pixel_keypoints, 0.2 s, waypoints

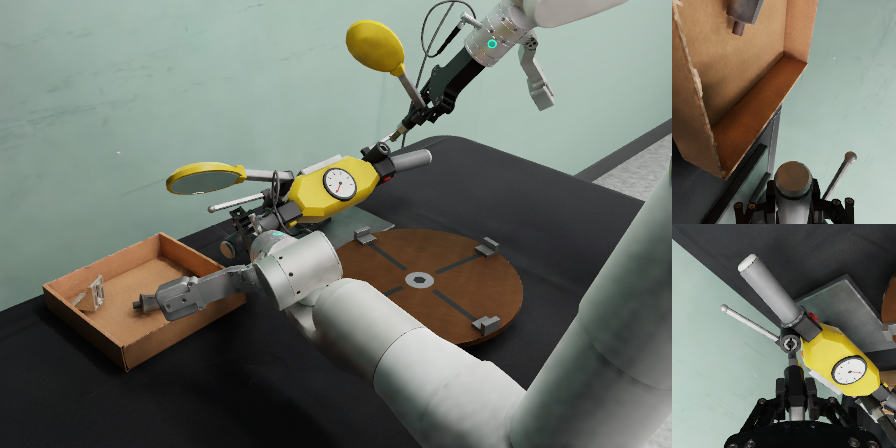R 131 -174 1112, -54 52 66, -4 77 -64, 18. L -126 19 1017, -35 -12 93, -39 -88 -26, 29. Camera 613, 0 -87 -50

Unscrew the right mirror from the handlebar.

R637257502585328496583339505 L434539500400482496423556504
